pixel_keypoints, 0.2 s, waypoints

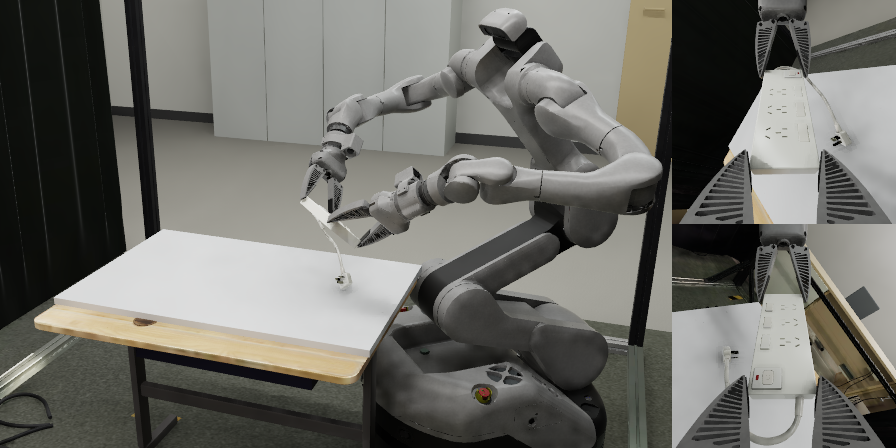R -45 -46 1981, -21 77 -60, -69 -55 -47, 89. L 26 15 1808, -70 33 64, 69 56 47, 91. Camera 826, 0 -94 -34

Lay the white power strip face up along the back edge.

R489433499493498498472481507 L544499500523537498499520509
